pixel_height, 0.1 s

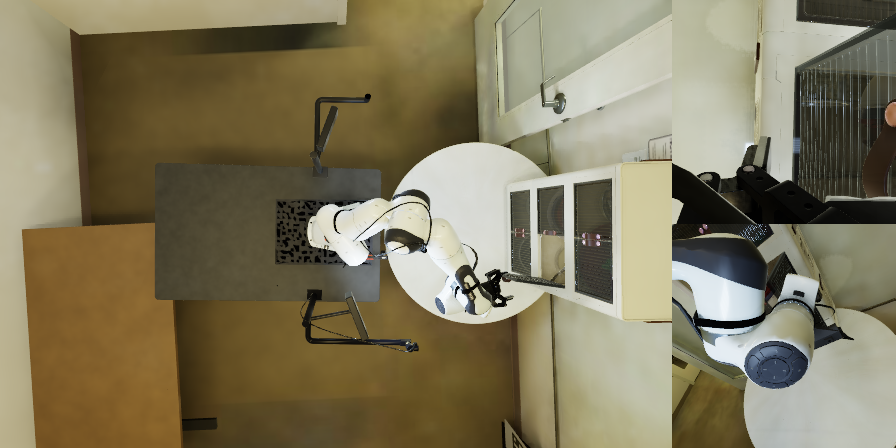R 689 1616 -277, 92 35 17, -18 1 98, 89. Camera 2016, -1 100 -2, 100 1 0

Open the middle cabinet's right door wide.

R510292409502498500500
